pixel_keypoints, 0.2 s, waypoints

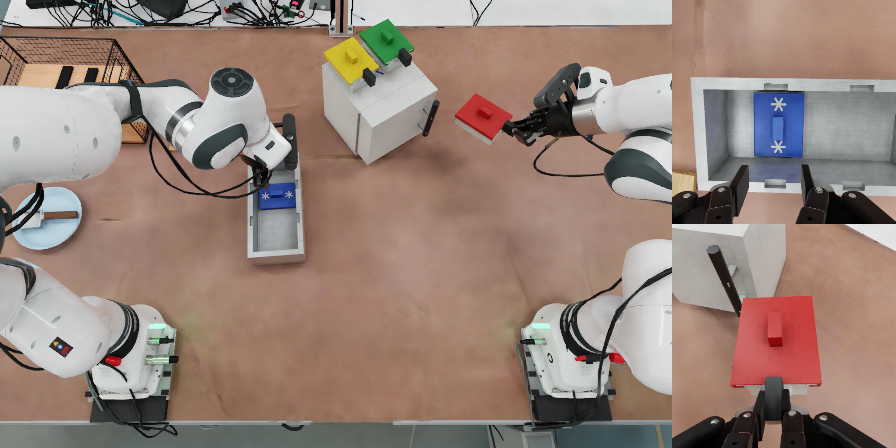R 432 -233 976, -42 -7 90, 67 -70 26, 17. L -178 -121 997, -1 34 94, 9 94 -33, 48. Camera 1044, 0 -34 -94

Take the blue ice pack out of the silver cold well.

R721346500674362502678354498 L428391514435448511435409514
